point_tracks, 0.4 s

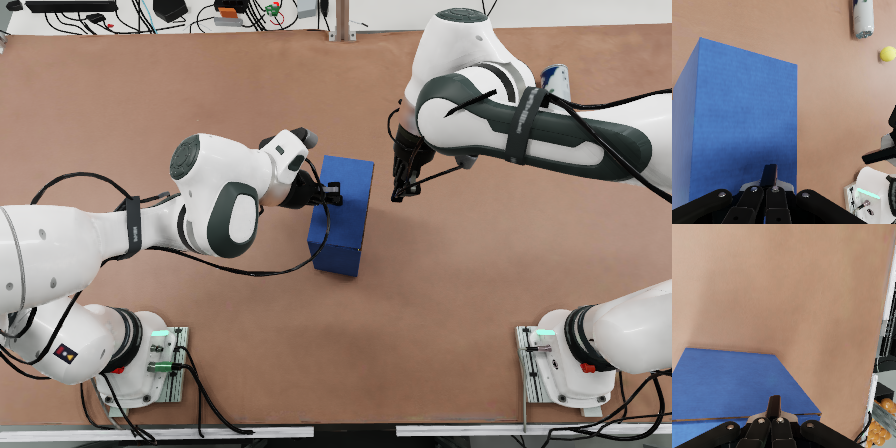R 123 -54 801, -13 65 75, 5 76 -65, 0. L 3 -49 828, 62 12 77, 78 -8 -62, 1. Camera 1039, -1 -35 -94
0: (413.7, 149.8, 0.711)
1: (396.6, 193.4, 0.808)
2: (398.1, 200.5, 0.795)
10: (297.2, 189.4, 0.735)
11: (341.6, 199.8, 0.821)
12: (333.5, 201.0, 0.835)

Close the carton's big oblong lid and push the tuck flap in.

0: (439.2, 130.9, 0.667)
1: (415.6, 170.0, 0.781)
2: (422.8, 196.9, 0.734)
10: (274.6, 165.0, 0.675)
11: (335.6, 176.9, 0.746)
12: (306.5, 182.6, 0.790)
